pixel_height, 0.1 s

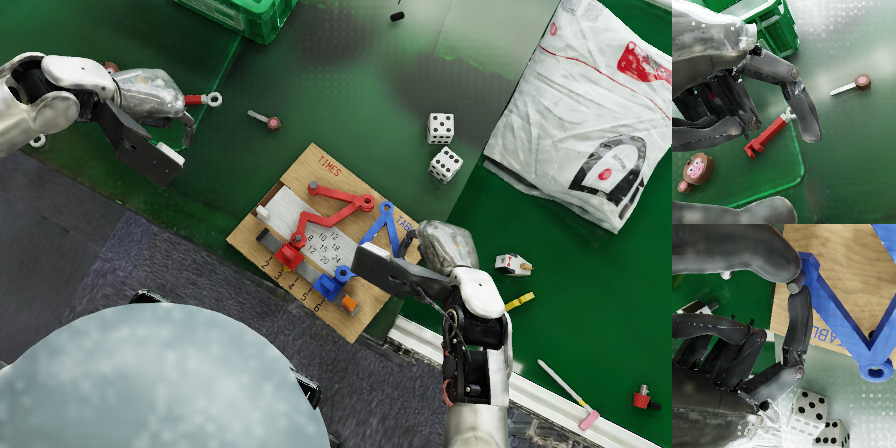R 101 1096 252, -38 92 2, 8 1 100, 7, tips 89 107 102, 39 127 128, 15 103 70, -4 109 76, -20 104 68. L -250 993 398, 2 95 -30, -80 -16 -58, 37, tips 96 -103 97, 41 -149 134, 15 -102 70, -3 -112 70, -17 -107 70. Camera 1157, 0 96 27, 100 0 0

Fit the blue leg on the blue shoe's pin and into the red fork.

R400260057500500500493t500500500m500500500 L169149164500500500505t500500500i500501500m500500500
